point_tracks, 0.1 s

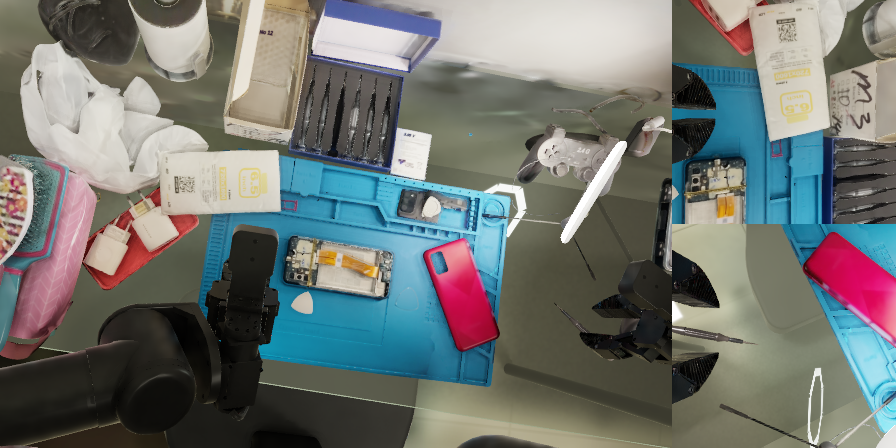R 397 154 995, -35 11 93, 52 -80 29, 40. L -123 58 902, -7 -36 93, 98 16 14, 8. Camera 1001, 15 -9 -98
0: (660.9, 328.6, 0.883)
1: (588.5, 342.3, 0.986)
2: (604.6, 308.6, 1.003)
10: (242.0, 307.8, 0.791)
11: (257.3, 267.6, 0.904)
12: (237.2, 264.6, 0.900)

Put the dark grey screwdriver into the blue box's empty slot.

0: (669.9, 347.7, 0.895)
1: (592.0, 348.8, 0.996)
2: (609.6, 317.4, 1.011)
10: (243.2, 307.6, 0.790)
11: (258.8, 267.3, 0.903)
12: (238.6, 264.2, 0.899)
